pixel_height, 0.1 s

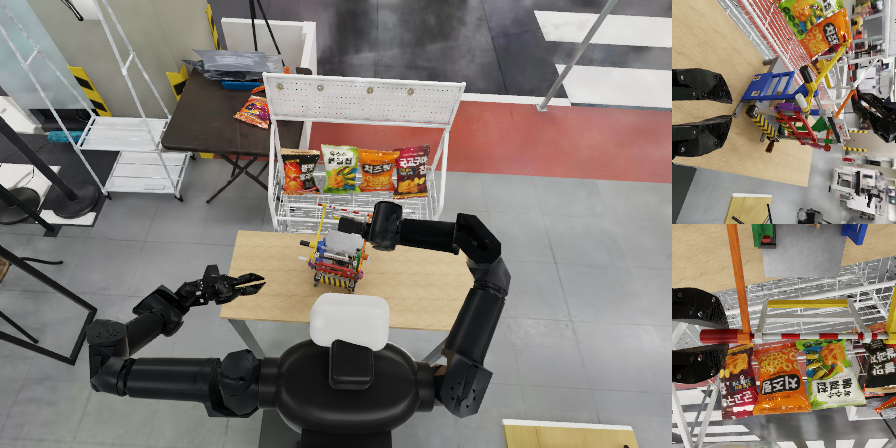R 179 1130 713, 11 70 71, 17 -71 68, 18. L -225 1217 501, 83 42 37, 40 1 -92, 17. Camera 1408, 2 85 52, 100 -3 0

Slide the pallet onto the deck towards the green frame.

R378217298506500499482 L262282190500500500499
